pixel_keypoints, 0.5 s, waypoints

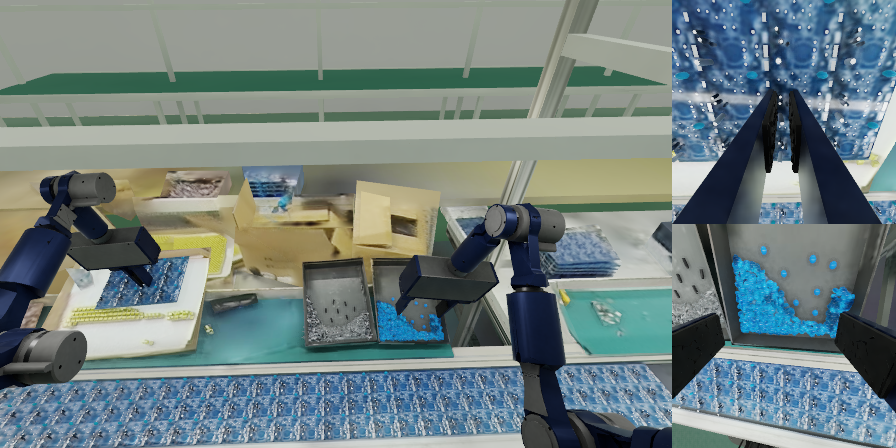R 184 186 701, -19 62 76, 98 11 16, 86. L -474 138 792, 5 65 76, 100 -9 2, 8. Base. Camera 687, -1 -81 -59

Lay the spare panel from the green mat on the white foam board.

R607587500 L284542504315583504306584504 B500500500
